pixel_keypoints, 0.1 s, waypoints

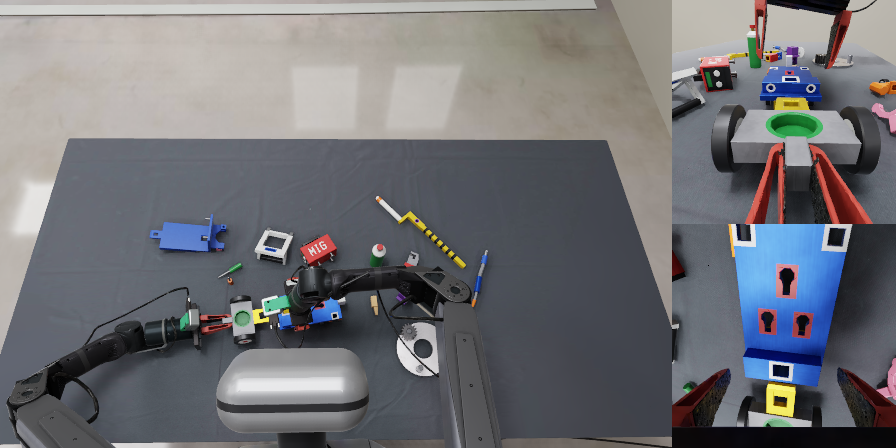R -105 213 1153, -29 36 89, 23 93 -30, 97. L -279 250 1166, 97 -11 21, 20 88 -43, 14. Camera 1208, 2 -45 -89

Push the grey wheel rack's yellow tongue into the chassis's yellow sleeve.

R468606505453589506463660500 L343656500393651503391640497
